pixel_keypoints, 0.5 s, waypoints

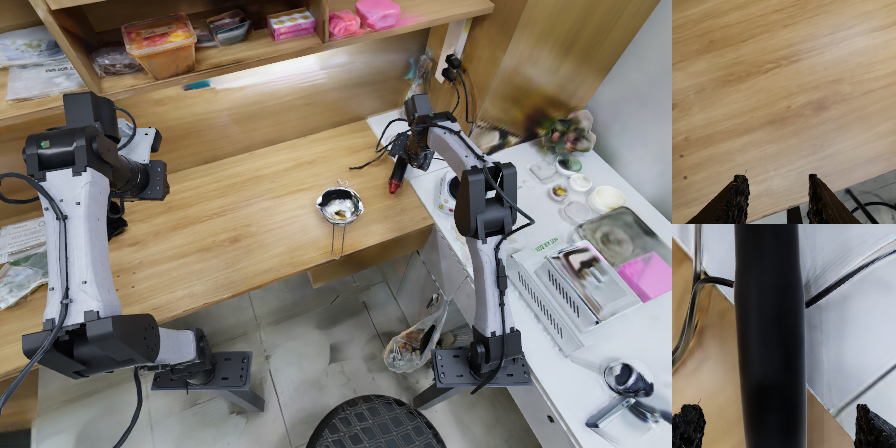R 207 -189 1052, -4 12 99, 91 41 -1, 69. L -345 -68 698, -1 9 100, 100 -2 1, 30. Camera 857, 0 -54 -84

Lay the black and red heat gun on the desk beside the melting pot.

R574392556549402549579420551 L288427500338447500310448500
